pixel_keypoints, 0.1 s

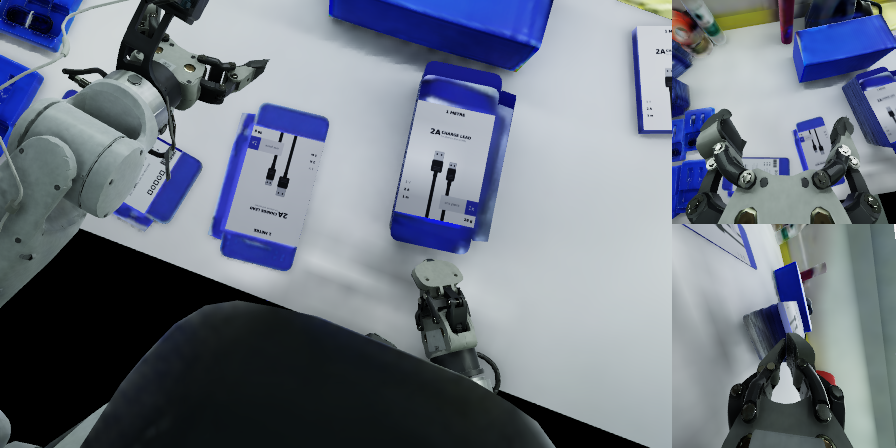R 117 52 957, -22 -94 24, 33 -31 -89, 0. L -137 -212 855, 40 -62 67, 87 49 -6, 120. Camera 1037, 0 -15 -99

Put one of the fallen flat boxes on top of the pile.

R615703495590564498599558499
